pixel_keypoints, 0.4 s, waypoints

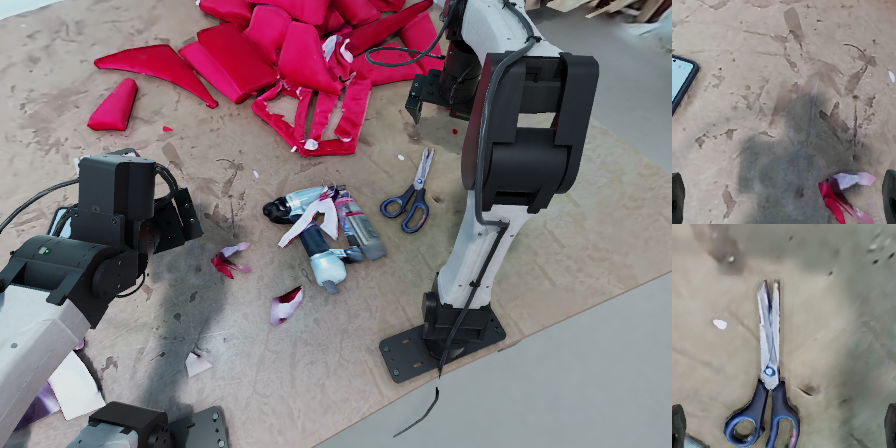R 196 -181 771, 4 40 92, 94 28 -16, 97. L -268 -9 610, -26 -23 94, 93 -31 18, 98. Camera 709, 0 -52 -86

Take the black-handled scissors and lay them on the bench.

R623273493577327498644353496 L297523500355472501268511499
